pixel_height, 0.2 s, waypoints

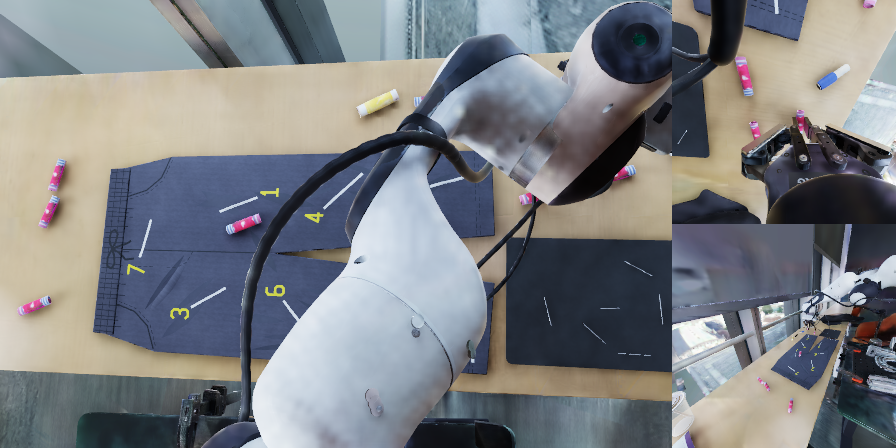R 183 828 279, 9 98 15, -19 -13 97, 13. Camera 850, -17 97 18, 99 17 0

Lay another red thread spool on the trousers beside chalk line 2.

R584118042499500500487
